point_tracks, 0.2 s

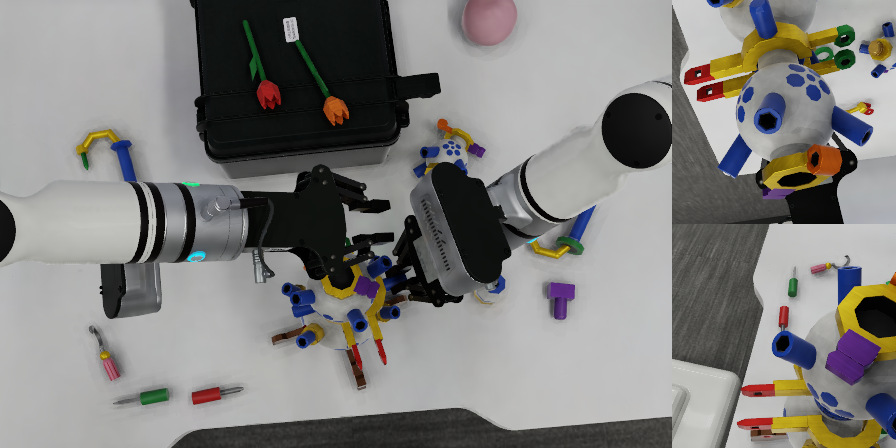R 65 53 830, -48 38 79, -31 -92 25, 12. L 31 -1 713, 82 0 58, -11 -98 17, 23. Camera 977, 0 -27 -96
0: (476.3, 232.6, 0.735)
1: (407.6, 293.4, 0.826)
2: (396.8, 262.7, 0.834)
10: (248.0, 222.4, 0.644)
11: (369.5, 198.1, 0.716)
12: (375.7, 248.0, 0.709)

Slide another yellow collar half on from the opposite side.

0: (476.3, 231.1, 0.735)
1: (404.5, 285.8, 0.827)
2: (397.8, 266.8, 0.832)
10: (247.5, 222.5, 0.644)
11: (368.9, 198.1, 0.717)
12: (375.2, 248.2, 0.709)
